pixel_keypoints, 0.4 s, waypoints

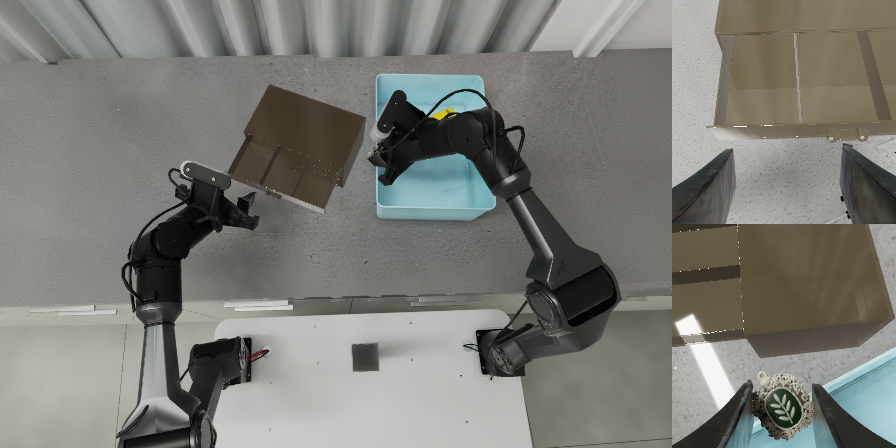R 86 -135 735, -53 1 85, 48 -82 31, 31. L -191 -57 734, 28 -43 86, 92 38 -11, 56. Camera 824, -1 -31 -95

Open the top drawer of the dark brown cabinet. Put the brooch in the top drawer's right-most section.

R536395470492421479503396473 L362494505419467503381444506
